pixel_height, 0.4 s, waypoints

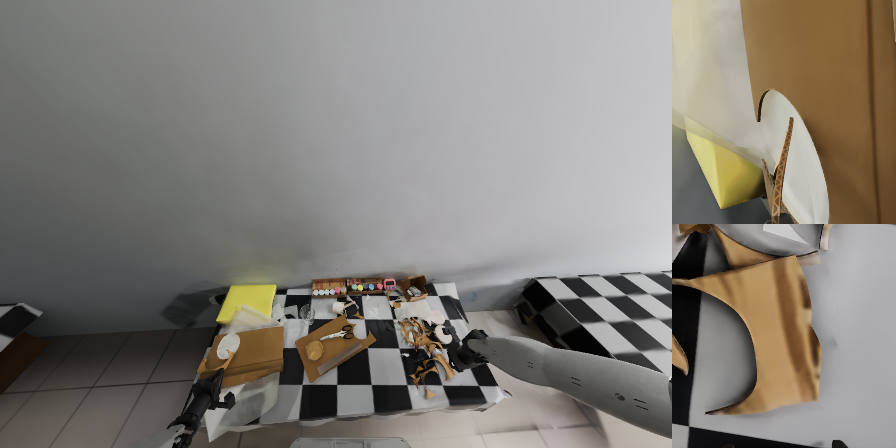R 471 893 215, 0 100 0, 98 0 19, 32. L -439 895 190, 6 41 91, -4 91 -41, 1. Base. Camera 973, 0 64 77, 100 0 0

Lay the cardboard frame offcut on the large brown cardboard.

R455363080500500500501 L222373067499500500499
